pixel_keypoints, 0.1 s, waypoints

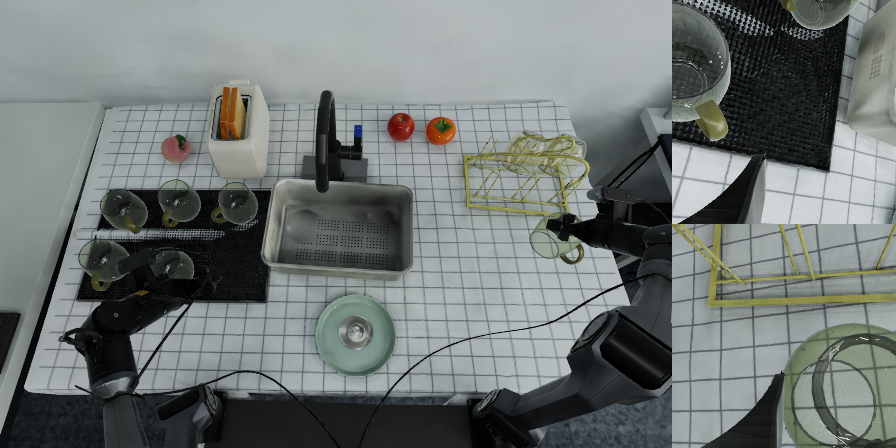R 515 7 869, -16 -14 98, 97 14 18, 83. L -279 113 783, 26 -17 95, 89 -35 -31, 100. Camera 937, -2 -42 -91

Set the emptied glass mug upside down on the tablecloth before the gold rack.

R787518530732500532757498518 L305623528367577539312597517
